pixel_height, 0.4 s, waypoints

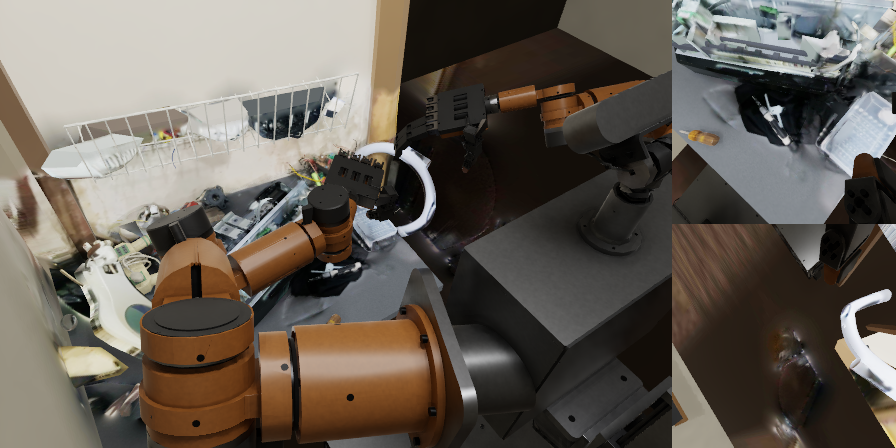R 306 876 1052, 25 97 -2, 68 -19 -71, 150, tips -94 -44 168, -183 -205 112, -160 -230 112, -37 -91 42, -18 -109 35. L 79 920 905, 4 100 2, -38 -1 92, 43, tips -96 77 146, -99 119 150, -75 137 148, -37 91 42, -19 109 34. Camera 1059, 0 74 68, 100 0 0

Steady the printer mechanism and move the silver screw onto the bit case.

R448156183t500500500i500500500m500500499r500500500l500500500 L361205165500496500501i498503501m498503501r500500500l500500500
